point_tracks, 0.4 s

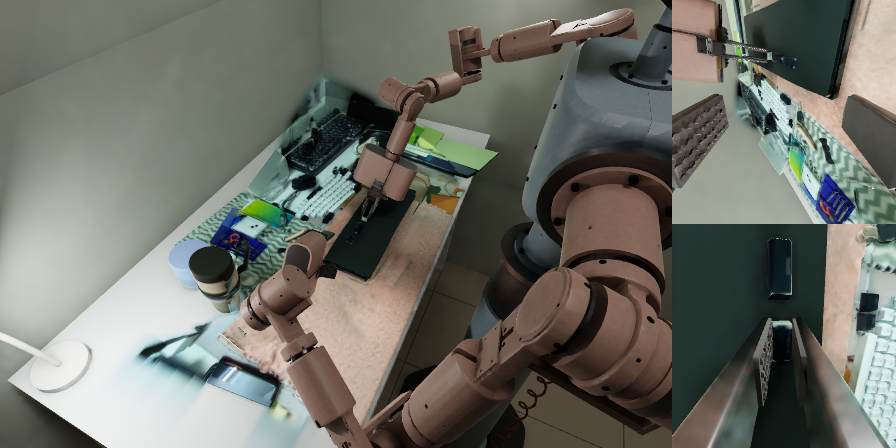R 87 -31 1158, -31 78 55, -87 -46 16, 13. L -29 65 953, 29 -23 93, -24 92 30, 82. Camera 822, 0 -72 -69
0: (382.7, 177.2, 1.092)
1: (372.1, 215.8, 1.155)
2: (361.7, 210.4, 1.160)
10: (304.5, 269.4, 0.842)
11: (318.4, 271.7, 0.969)
12: (328.5, 231.8, 0.938)

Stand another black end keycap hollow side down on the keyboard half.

0: (382.5, 177.3, 1.092)
1: (375.3, 217.7, 1.153)
2: (358.1, 208.8, 1.162)
10: (304.6, 269.5, 0.842)
11: (318.6, 271.7, 0.969)
12: (328.5, 231.9, 0.938)
